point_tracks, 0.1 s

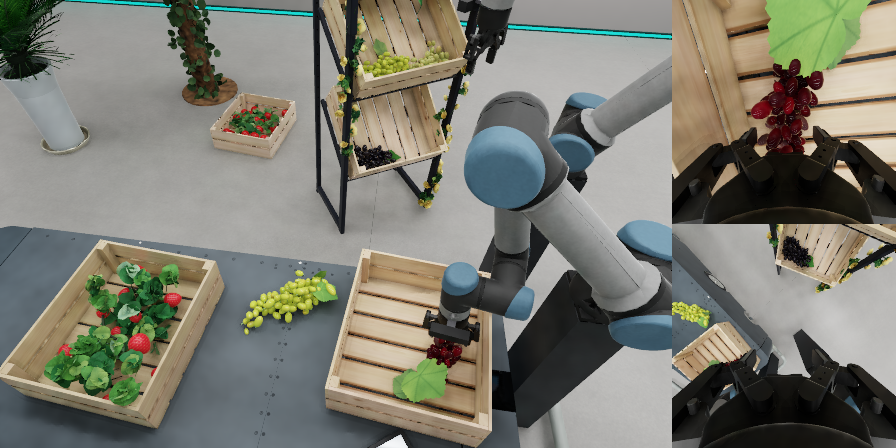R 387 -426 1107, 0 67 74, 75 -49 45, 85. L 310 313 1129, 11 68 73, -93 -18 31, 85. Camera 1123, 0 -67 -74
0: (492.3, 19.4, 1.019)
1: (467.9, 72.1, 1.084)
2: (491.1, 59.8, 1.131)
10: (453.2, 315.6, 1.041)
11: (429.9, 333.0, 1.145)
12: (468.7, 343.2, 1.112)

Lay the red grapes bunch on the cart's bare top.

10: (452.3, 317.0, 1.048)
11: (429.1, 334.1, 1.152)
12: (467.7, 344.5, 1.119)
